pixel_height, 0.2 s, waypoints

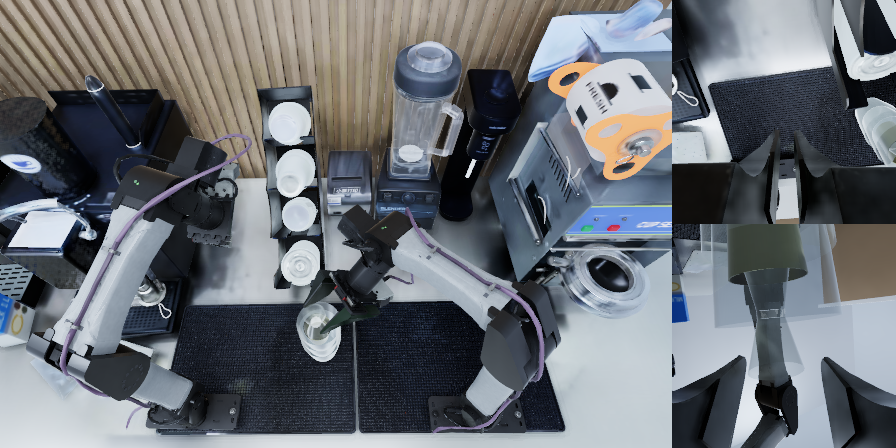R -52 685 244, -60 67 -44, 52 -10 -85, 62. L -242 622 378, 6 91 40, 99 0 -13, 11. Camera 920, -2 83 55, 100 3 0

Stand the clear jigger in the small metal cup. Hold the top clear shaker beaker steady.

R327310266497498498501 L225240298500500500499
